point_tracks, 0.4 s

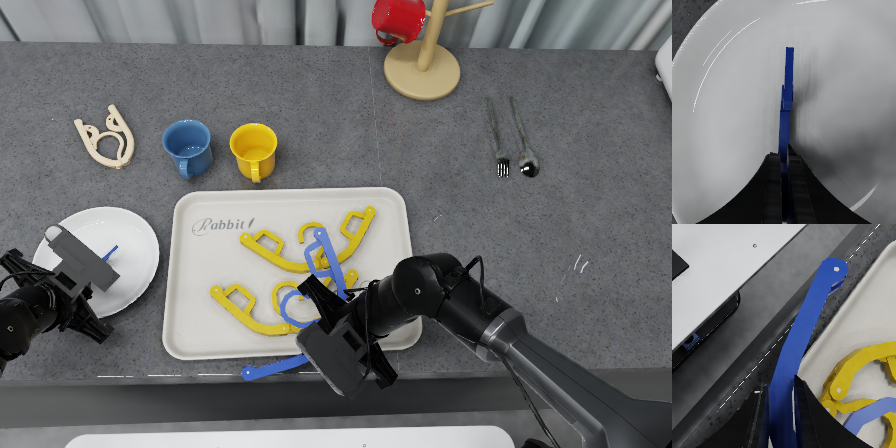R -27 169 673, -58 50 65, -64 -77 2, 12. L -369 82 734, -7 -18 98, 71 68 18, 5. Camera 745, 6 -46 -89
0: (371.8, 316.8, 0.595)
1: (323.5, 360.6, 0.673)
2: (307.8, 341.8, 0.673)
10: (39.7, 309.3, 0.617)
11: (88.5, 286.3, 0.736)
12: (74.5, 274.8, 0.732)

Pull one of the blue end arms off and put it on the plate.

0: (371.9, 317.0, 0.595)
1: (320.5, 357.2, 0.673)
2: (310.9, 345.6, 0.673)
10: (38.8, 308.4, 0.617)
11: (90.6, 288.7, 0.738)
12: (68.0, 269.9, 0.730)
